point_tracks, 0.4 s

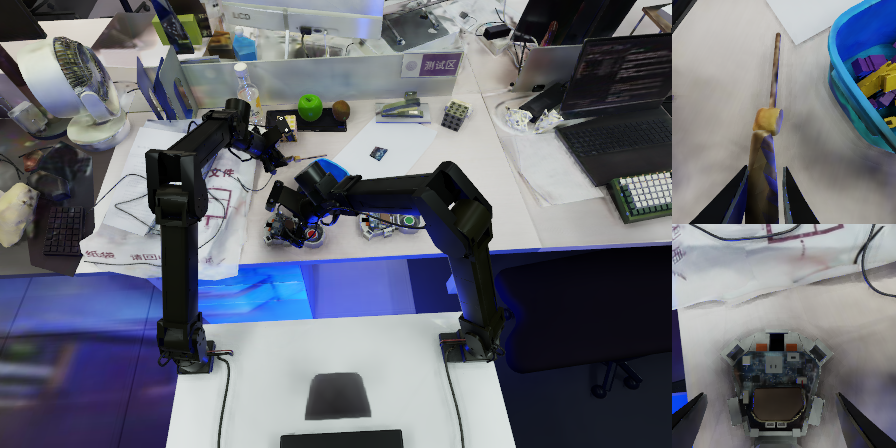R -122 -3 909, -63 26 73, 25 -83 51, 87. L -150 -181 1026, 57 19 80, 37 81 -46, 20. Camera 830, -2 -52 -85
0: (315.9, 209.1, 0.821)
1: (280.9, 240.8, 0.882)
2: (294.1, 205.9, 0.936)
10: (251.0, 144.9, 0.931)
11: (285.3, 165.5, 1.017)
12: (281.1, 155.4, 1.035)

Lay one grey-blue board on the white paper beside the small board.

0: (313.4, 206.6, 0.817)
1: (277.0, 237.8, 0.876)
2: (290.9, 202.5, 0.930)
10: (268.2, 148.9, 0.986)
11: (301.1, 159.5, 1.074)
12: (298.0, 155.2, 1.083)
